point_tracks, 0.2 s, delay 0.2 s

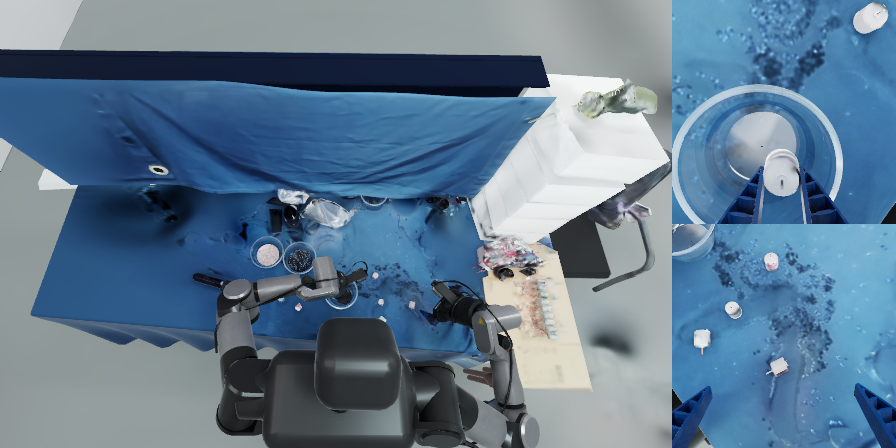R 338 271 1146, -37 2 93, 69 -67 29, 101. L 31 268 1263, 25 33 91, 49 77 -41, 23. Camera 1363, 0 -38 -92
0: (456.0, 308.3, 1.035)
1: (421.3, 313.6, 1.129)
2: (442.0, 288.3, 1.164)
10: (336.2, 288.2, 1.154)
11: (346.6, 297.6, 1.254)
12: (341.2, 288.2, 1.272)

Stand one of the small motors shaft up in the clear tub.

0: (456.0, 308.2, 1.035)
1: (421.3, 313.5, 1.129)
2: (442.0, 288.2, 1.163)
10: (339.3, 288.0, 1.178)
11: (348.7, 296.1, 1.280)
12: (344.6, 289.1, 1.294)
